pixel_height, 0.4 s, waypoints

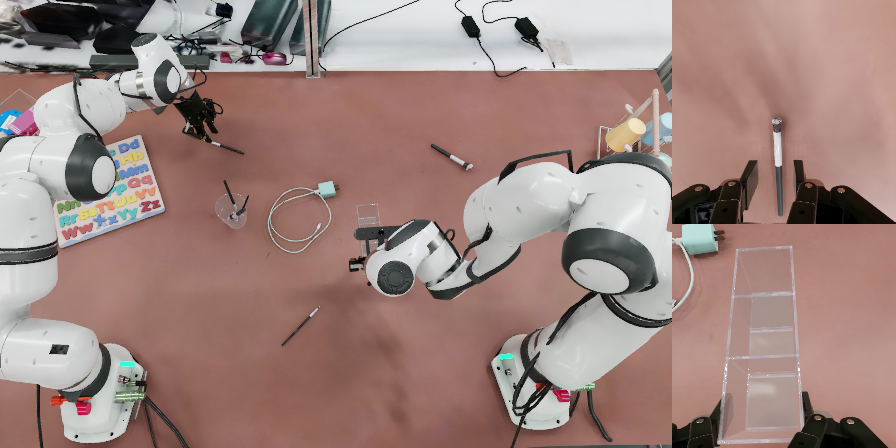R 114 1161 444, -3 88 48, 100 -1 7, 62. L -370 1173 856, 25 96 -11, 38 0 92, 35. Camera 1220, 1 90 43, 100 -1 0

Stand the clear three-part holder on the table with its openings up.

R370257058502501501460 L211135047500500500499
